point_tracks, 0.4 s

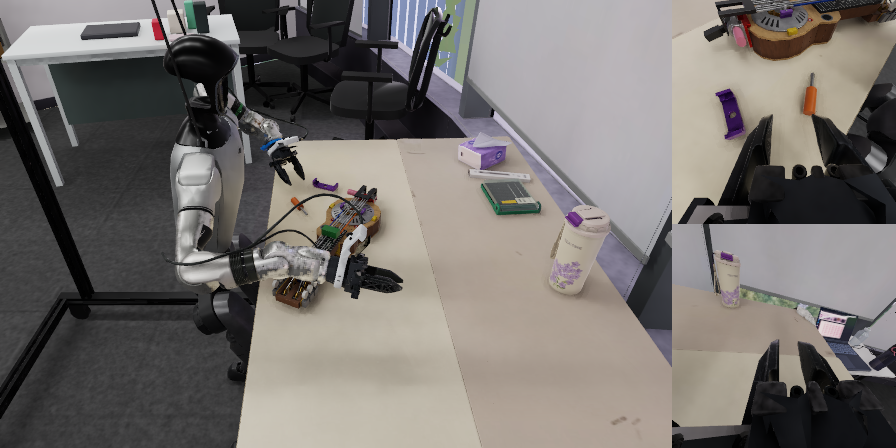R 110 107 874, 98 21 -2, -10 37 -92, 21. L -115 -127 1389, 51 85 -15, -75 36 -56, 44. Camera 768, 0 -81 -59
0: (331.8, 269.3, 0.877)
1: (396.9, 278.1, 0.892)
2: (397.2, 289.1, 0.855)
10: (275.1, 145.0, 1.407)
11: (286.8, 183.0, 1.371)
12: (304.5, 176.2, 1.406)

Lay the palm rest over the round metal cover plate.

0: (331.9, 269.2, 0.877)
1: (397.0, 278.0, 0.892)
2: (397.3, 289.0, 0.855)
10: (272.7, 142.0, 1.438)
11: (294.5, 175.2, 1.410)
12: (307.7, 165.8, 1.452)
